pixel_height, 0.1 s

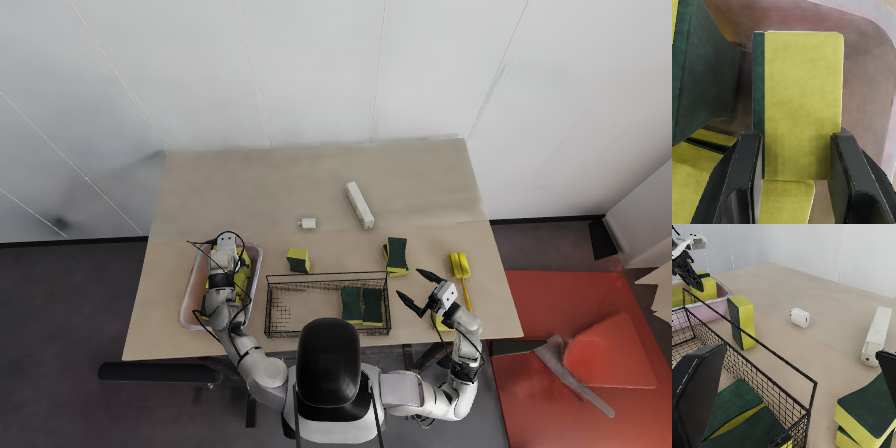R 178 892 343, -76 8 65, 65 -1 76, 79. L -322 1021 461, -1 91 42, 100 -2 7, 27. Camera 1110, -2 86 50, 100 2 0

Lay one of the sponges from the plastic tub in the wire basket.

R410283217500500500501 L239262089500501502482
